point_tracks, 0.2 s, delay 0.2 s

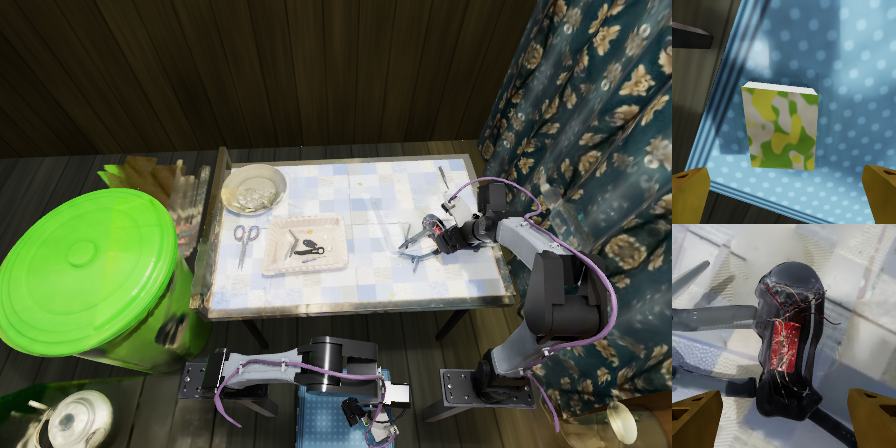R 322 30 993, -25 12 96, 85 -45 27, 74. L 93 527 1028, 5 60 80, -89 39 -23, 89. Camera 926, -1 -54 -84
0: (478.8, 230.5, 0.878)
1: (438.6, 242.7, 0.980)
2: (464.2, 227.3, 1.006)
10: (369.3, 397.8, 0.933)
11: (351.7, 416.6, 1.016)
12: (384.6, 397.4, 1.041)

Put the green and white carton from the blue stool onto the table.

0: (475.9, 231.6, 0.889)
1: (436.4, 243.7, 0.991)
2: (461.6, 228.5, 1.017)
10: (368.4, 399.7, 0.970)
11: (351.0, 417.4, 1.053)
12: (383.4, 399.4, 1.078)
